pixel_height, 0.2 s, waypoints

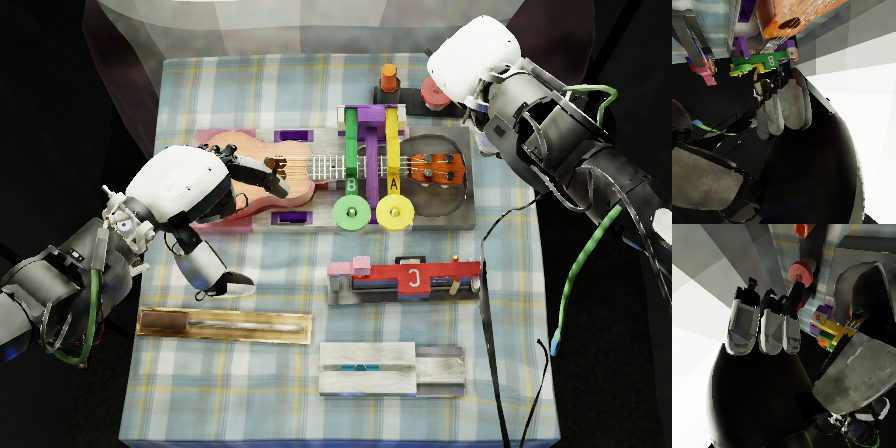R 148 784 429, -20 98 -7, 36 1 -93, 58, tips 40 115 72, 44 35 86, 26 79 3, 39 82 -12, 57 74 -22. L -108 752 263, 81 54 -24, 31 -6 95, 94, tips 16 -132 82, 18 -15 91, 19 -76 14, 35 -76 4, 52 -75 -7. Camera 869, -3 94 34, 100 3 0

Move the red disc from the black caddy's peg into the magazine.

R453086083499517486497
